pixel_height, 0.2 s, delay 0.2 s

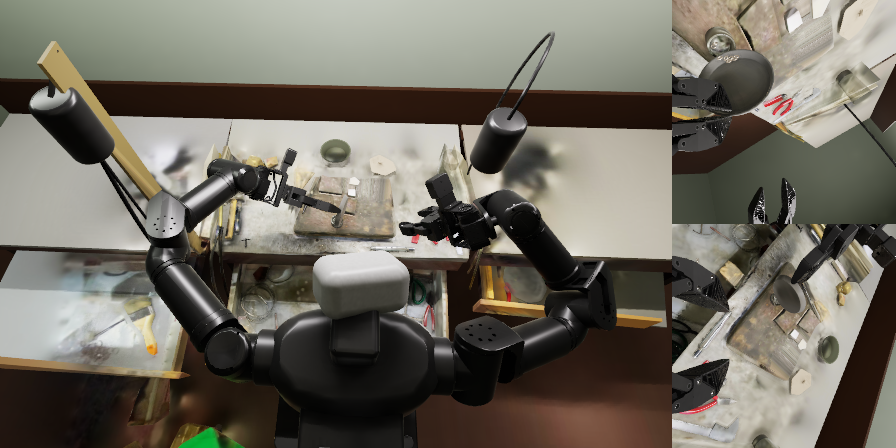R 198 912 538, -36 76 55, 84 -1 55, 58. L -10 990 617, 90 42 -9, 31 -78 -55, 4. Camera 1151, -1 87 50, 100 1 0

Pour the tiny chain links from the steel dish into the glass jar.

R411219240500500500501 L333209161494500488496
